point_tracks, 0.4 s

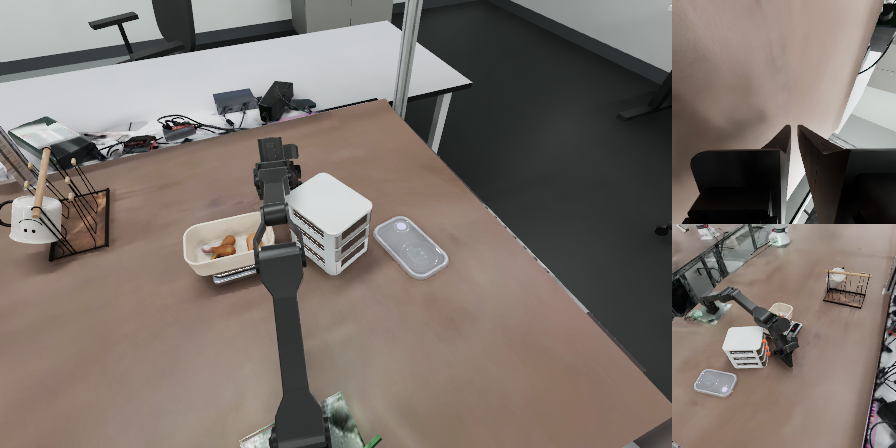R -108 -126 1044, 21 -14 97, -11 -99 -12, 7. Camera 736, 0 -67 -74
0: (283.5, 180.9, 0.928)
1: (298.8, 184.6, 1.045)
2: (297.6, 175.2, 1.042)

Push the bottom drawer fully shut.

0: (284.6, 181.2, 0.928)
1: (299.9, 185.9, 1.046)
2: (298.8, 176.3, 1.043)
